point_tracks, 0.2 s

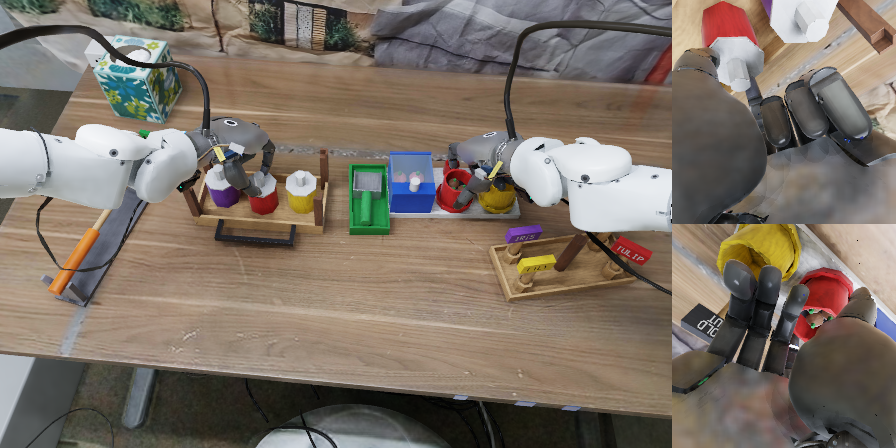R 228 -69 910, -43 45 78, 7 -85 53, 75, tips -63 119 240, -63 212 238, -92 134 186, -105 129 162, -108 128 139. L -136 -75 890, -5 51 86, 16 -85 51, 31, tips -72 140 219, -71 183 220, -36 153 135, -15 153 131, 1 157 123. Camera 786, 0 -54 -84
0: (508.3, 147.7, 0.816)
1: (463.6, 207.3, 0.885)
2: (460.3, 165.0, 0.935)
3: (-0.063, 0.119, 0.240)
4: (-0.063, 0.212, 0.238)
5: (-0.092, 0.134, 0.186)
6: (-0.105, 0.129, 0.162)
7: (-0.108, 0.128, 0.139)
10: (252.7, 137.0, 0.787)
11: (262.3, 170.1, 0.903)
12: (255.4, 193.1, 0.877)
13: (-0.072, 0.140, 0.219)
14: (-0.071, 0.183, 0.220)
15: (-0.036, 0.153, 0.135)
16: (-0.015, 0.153, 0.131)
17: (0.001, 0.157, 0.123)

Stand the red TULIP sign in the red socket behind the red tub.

0: (508.4, 147.7, 0.816)
1: (463.6, 207.8, 0.884)
2: (460.3, 164.6, 0.935)
7: (-0.107, 0.128, 0.139)
10: (252.7, 135.2, 0.786)
11: (262.4, 167.9, 0.903)
12: (255.2, 192.1, 0.876)
14: (-0.071, 0.182, 0.219)
